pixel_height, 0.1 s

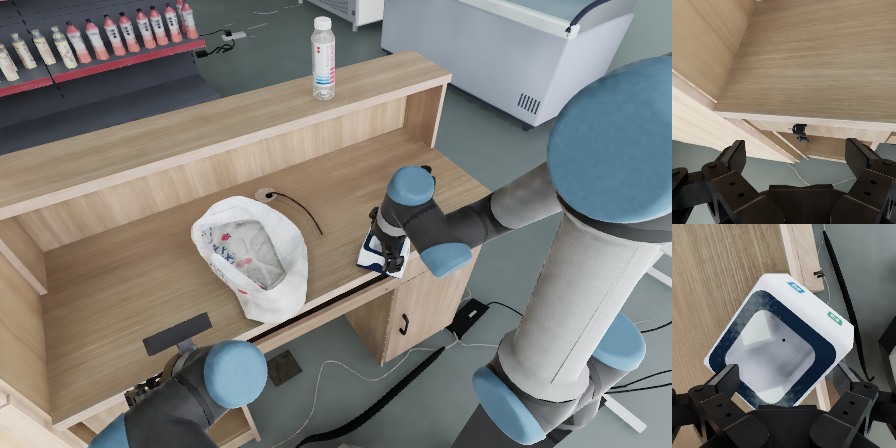R 105 724 625, -9 95 30, 27 31 -91, 85. L -292 677 298, -61 73 30, 69 30 66, 85. Camera 777, 0 71 70, 100 0 0

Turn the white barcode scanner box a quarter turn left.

R383250051500476500501 L166377100500500500501
